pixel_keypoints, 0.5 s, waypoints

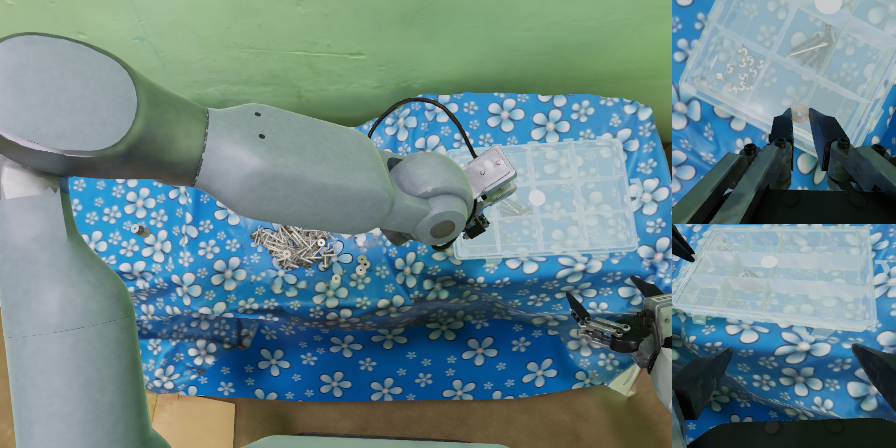R 402 93 742, -15 -55 82, 97 -24 2, 101. L 224 -20 793, 42 3 91, 48 84 -25, 16. Camera 873, -9 -31 -95

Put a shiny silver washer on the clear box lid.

L624475499643493500632470499
